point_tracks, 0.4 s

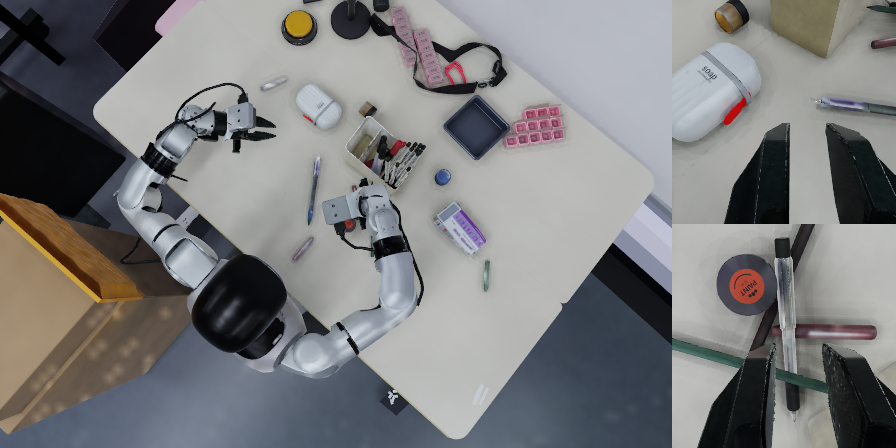R 45 -34 1262, -18 10 98, -28 -96 5, 20. L -139 -198 1224, 86 5 50, 1 99 -12, 16. Camera 1328, -1 -11 -99
0: (369.6, 200.6, 1.145)
1: (359.2, 217.3, 1.261)
2: (354.0, 199.6, 1.263)
10: (216.2, 123.0, 1.164)
11: (270.8, 139.1, 1.222)
12: (270.9, 122.5, 1.227)

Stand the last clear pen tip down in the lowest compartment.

0: (364.8, 198.9, 1.153)
1: (361.6, 218.2, 1.269)
2: (354.8, 200.6, 1.273)
10: (216.2, 123.0, 1.165)
11: (270.9, 138.9, 1.222)
12: (270.9, 122.4, 1.227)
